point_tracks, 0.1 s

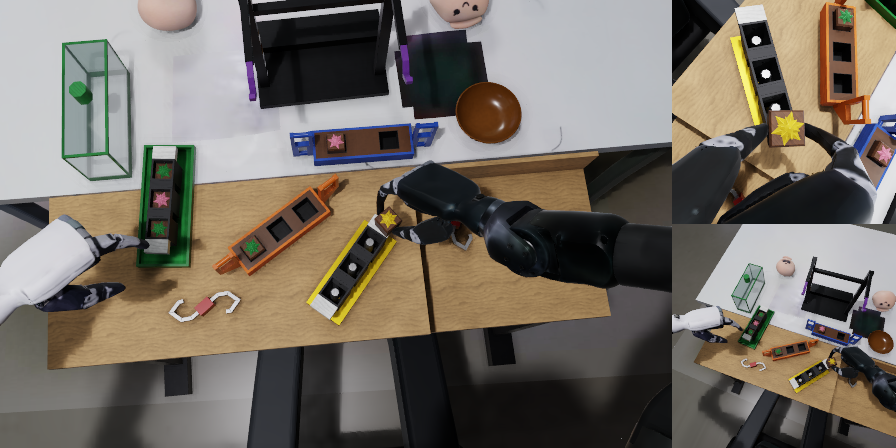R 73 -3 912, -48 38 79, -62 -79 0, 27, tips -3 94 168, -4 140 185, -15 93 120, -33 96 122, -55 97 120. L -255 55 794, 59 22 78, 54 -82 -18, 52, tips -1 102 160, -1 177 166, 8 104 106, 27 105 107, 46 109 109. Camera 1014, 0 -23 -97
0: (440.2, 185.0, 0.817)
1: (398.4, 234.8, 0.912)
2: (377.9, 208.7, 0.912)
3: (-0.003, 0.094, 0.168)
4: (-0.004, 0.140, 0.185)
5: (-0.015, 0.093, 0.120)
6: (-0.033, 0.096, 0.122)
7: (-0.055, 0.097, 0.120)
10: (34.2, 250.4, 0.701)
11: (142.0, 244.7, 0.788)
12: (113.3, 292.6, 0.801)
13: (-0.001, 0.102, 0.160)
14: (-0.001, 0.177, 0.166)
15: (0.008, 0.104, 0.106)
16: (0.027, 0.105, 0.107)
17: (0.046, 0.109, 0.109)

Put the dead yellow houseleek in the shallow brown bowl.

0: (456.4, 172.3, 0.827)
1: (405.5, 213.3, 0.922)
2: (397.6, 201.6, 0.922)
10: (34.1, 250.4, 0.701)
11: (142.8, 243.2, 0.787)
12: (112.4, 294.0, 0.801)
13: (-0.001, 0.103, 0.160)
